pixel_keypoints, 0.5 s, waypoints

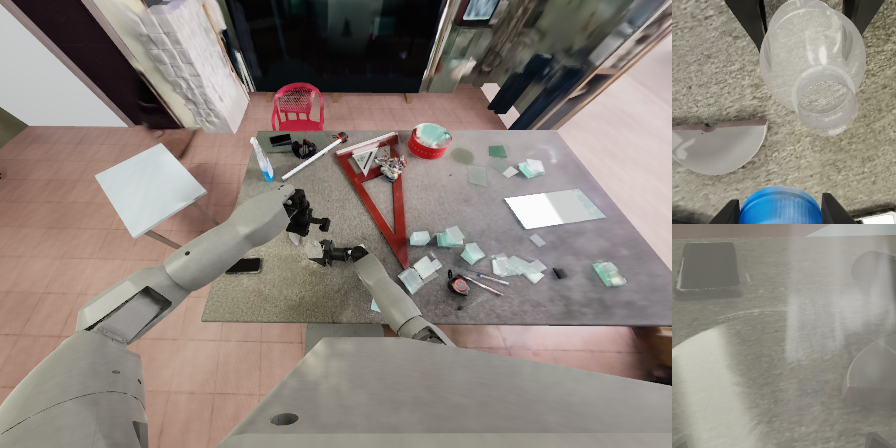R -105 128 856, -97 -3 24, 15 -87 47, 62. L -123 27 721, 1 48 88, -21 86 -47, 32. Base. Camera 884, 0 -47 -88

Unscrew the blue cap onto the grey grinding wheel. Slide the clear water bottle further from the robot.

R505540505478547512481527505 L450468550455498550460489536 B500500500
